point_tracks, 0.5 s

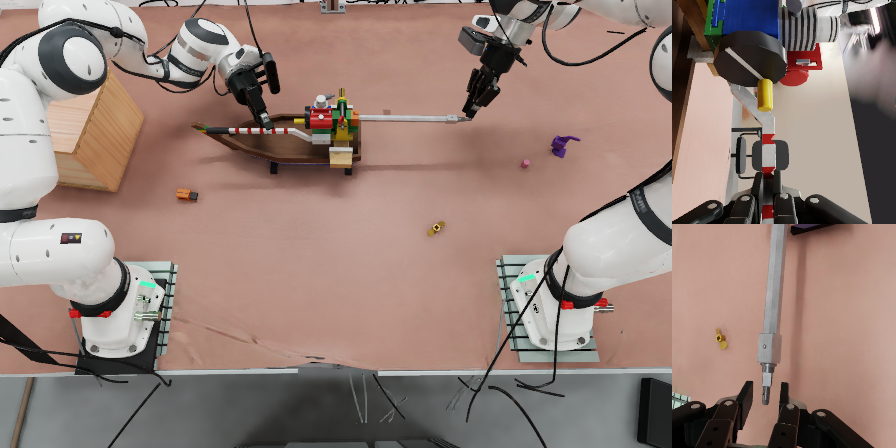R 340 -289 1035, -30 75 59, -3 -63 78, 27. L -167 -241 1011, 48 81 -34, 0 -39 -92, 12. Camera 1027, 0 -37 -93
0: (494.5, 64.5, 0.963)
1: (472.2, 114.6, 1.016)
2: (467.0, 107.0, 1.053)
10: (249.0, 93.8, 1.052)
11: (267.8, 123.4, 0.996)
12: (269.7, 131.2, 1.026)

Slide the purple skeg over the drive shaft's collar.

0: (524.9, 45.5, 0.921)
1: (501.8, 100.9, 0.964)
2: (491.7, 89.4, 1.021)
10: (248.9, 93.7, 1.052)
11: (268.1, 124.8, 1.002)
12: (269.3, 129.8, 1.021)
